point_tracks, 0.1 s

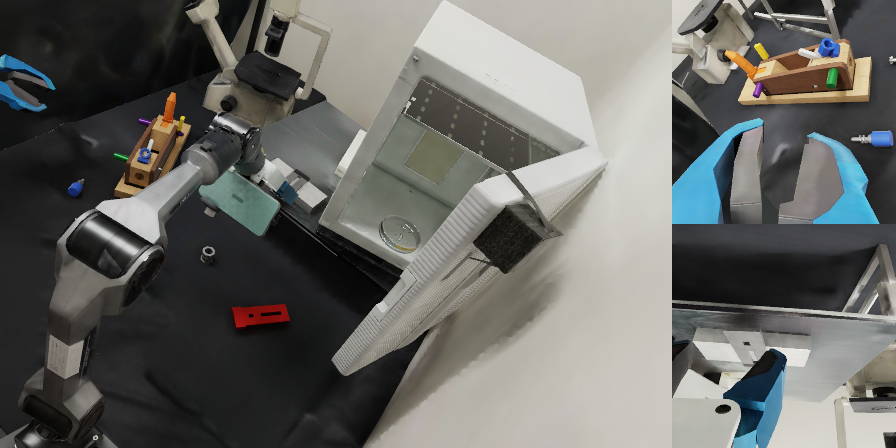R -128 -83 987, 1 18 98, -82 -56 11, 69. L -602 -262 939, 52 17 84, 4 97 -23, 29. Camera 867, 37 -66 -66
0: (268.0, 169.1, 0.868)
1: (293.4, 196.9, 0.982)
2: (260.0, 174.4, 0.991)
10: (-25.3, 70.3, 0.839)
11: (42.3, 107.8, 0.934)
12: (44.8, 85.9, 0.945)

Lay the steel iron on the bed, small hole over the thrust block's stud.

0: (269.4, 172.8, 0.886)
1: (294.1, 200.0, 1.000)
2: (261.2, 177.4, 1.009)
10: (-25.2, 70.4, 0.839)
11: (42.4, 107.9, 0.934)
12: (44.8, 85.9, 0.945)
